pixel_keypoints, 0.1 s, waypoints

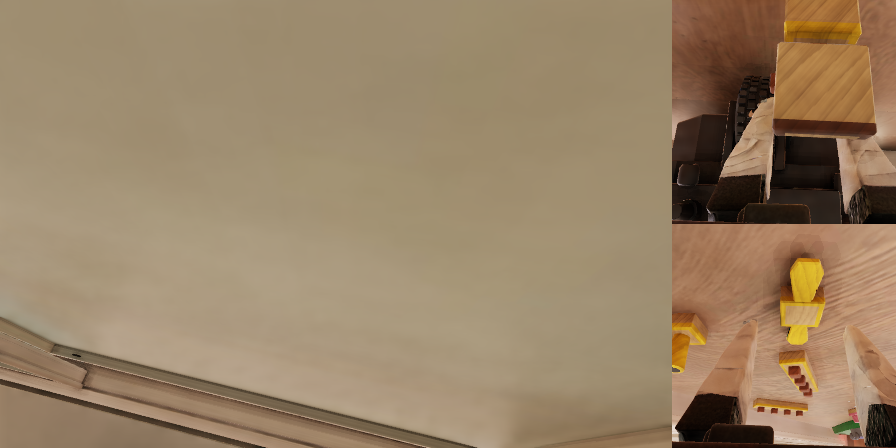R -611 -152 1093, 22 67 71, 77 -56 30, 50. L -46 -100 970, 7 -6 100, -99 -15 6, 31. Camera 952, 0 -46 -89

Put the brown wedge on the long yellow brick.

R193333501216411502242388500 L468411493473416493482418494
